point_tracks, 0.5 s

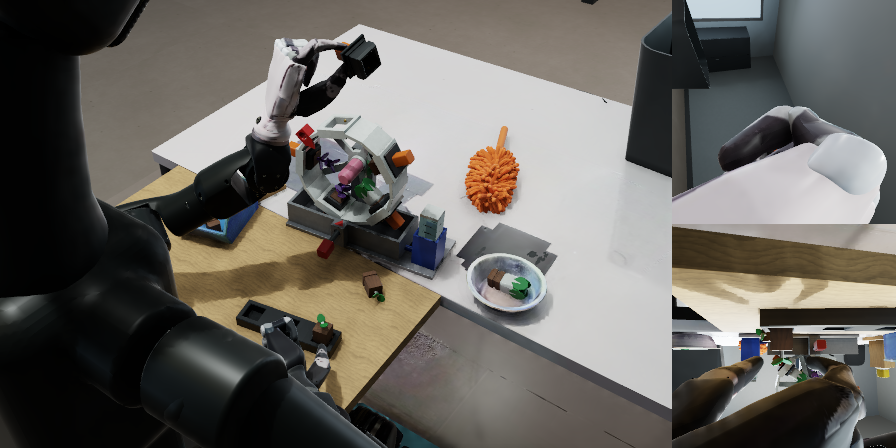R -43 175 987, 39 -16 91, -90 -28 34, 37, tips -14 86 168, -12 136 175, -20 99 121, -39 101 117, -57 106 111. L 15 -230 909, 93 -34 -15, -34 -61 -72, 18, tips 8 102 163, 7 144 175, 24 114 117, 31 107 108, 55 106 110. Camera 834, -2 -76 -65
0: (267.8, 372.6, 0.878)
1: (324.4, 349.5, 0.977)
2: (290.0, 336.3, 0.996)
3: (-0.014, 0.086, 0.168)
4: (-0.012, 0.136, 0.175)
5: (-0.020, 0.099, 0.121)
6: (-0.039, 0.101, 0.117)
7: (-0.057, 0.106, 0.111)
10: (266.2, 87.2, 0.927)
11: (342.4, 43.2, 0.895)
12: (351.6, 65.5, 0.923)
13: (0.008, 0.102, 0.163)
14: (0.007, 0.144, 0.175)
15: (0.024, 0.114, 0.117)
16: (0.031, 0.107, 0.108)
17: (0.055, 0.106, 0.110)

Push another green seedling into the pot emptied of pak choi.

0: (273.5, 368.9, 0.887)
1: (330.9, 346.9, 0.985)
2: (294.0, 332.6, 1.006)
4: (-0.012, 0.135, 0.175)
10: (266.2, 87.2, 0.927)
11: (344.7, 48.7, 0.901)
12: (349.5, 60.3, 0.916)
